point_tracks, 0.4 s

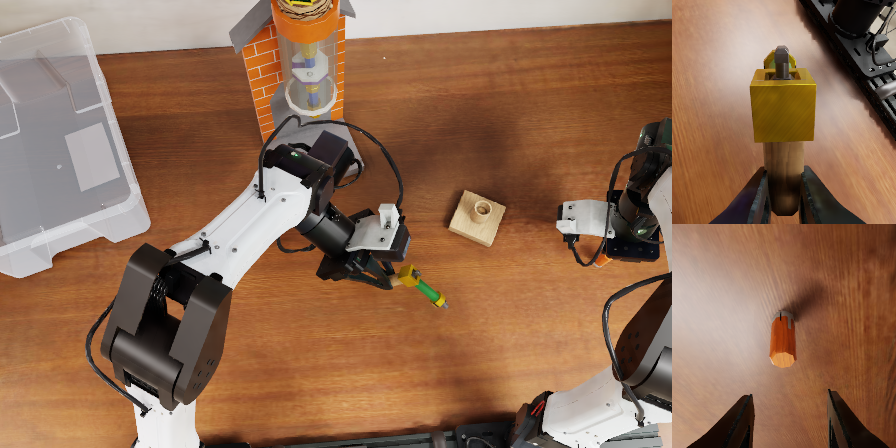R 437 32 861, 25 39 89, 18 -92 35, 35. L 71 78 792, 70 61 38, -34 75 -57, 15. Camera 893, 0 -37 -93
0: (637.0, 213.1, 0.754)
1: (618.9, 261.6, 0.851)
2: (619.0, 228.5, 0.870)
10: (326.5, 228.0, 0.745)
11: (382.4, 288.9, 0.782)
12: (389.4, 269.1, 0.802)

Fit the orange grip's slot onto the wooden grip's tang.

0: (636.7, 214.1, 0.756)
1: (619.2, 262.8, 0.852)
2: (619.4, 230.3, 0.871)
10: (322.3, 228.4, 0.750)
11: (376.7, 284.6, 0.796)
12: (380.5, 273.4, 0.807)
